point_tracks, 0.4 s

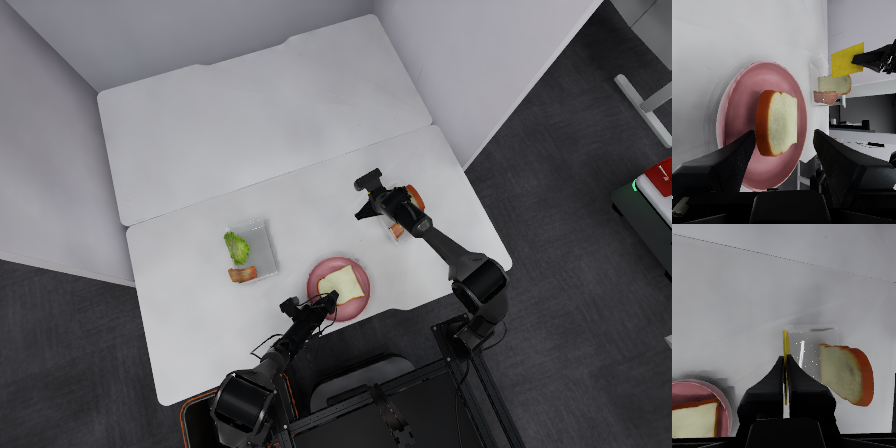R 121 -66 1017, -9 -8 99, 87 -50 4, 3. L -28 229 1011, 51 -47 73, 55 -48 -69, 75. Camera 1103, 0 -30 -95
0: (384.8, 203.1, 0.898)
1: (372.4, 204.2, 1.016)
2: (378.7, 200.5, 1.017)
10: (304.0, 326.6, 0.924)
11: (335.3, 294.1, 0.978)
12: (318.8, 304.2, 1.043)

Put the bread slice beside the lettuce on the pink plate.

0: (384.9, 204.7, 0.895)
1: (371.6, 206.6, 1.014)
2: (377.2, 203.3, 1.015)
10: (294.4, 333.5, 0.878)
11: (324.6, 299.8, 0.940)
12: (311.2, 303.9, 0.984)
